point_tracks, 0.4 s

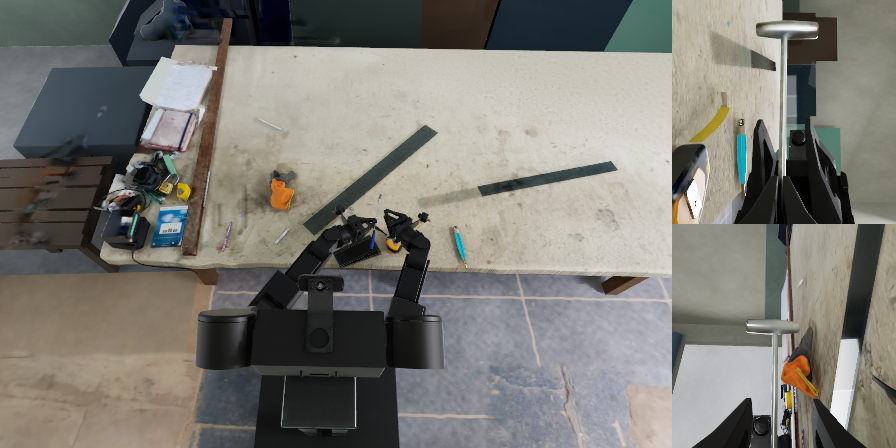R 179 -32 1355, -59 -66 46, 9 51 85, 31. L 130 -9 1340, 89 -37 28, 8 -47 -88, 3. Camera 1278, 0 -50 -87
0: (410.5, 238.0, 1.300)
1: (387.3, 210.8, 1.333)
2: (386.9, 218.6, 1.377)
10: (342.9, 234.4, 1.307)
11: (374.0, 219.9, 1.330)
12: (372.9, 223.0, 1.350)

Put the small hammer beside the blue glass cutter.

0: (406.4, 236.0, 1.305)
1: (382.9, 209.2, 1.337)
2: (382.5, 217.2, 1.382)
10: (343.2, 234.7, 1.307)
11: (374.3, 220.5, 1.331)
12: (373.4, 223.3, 1.349)
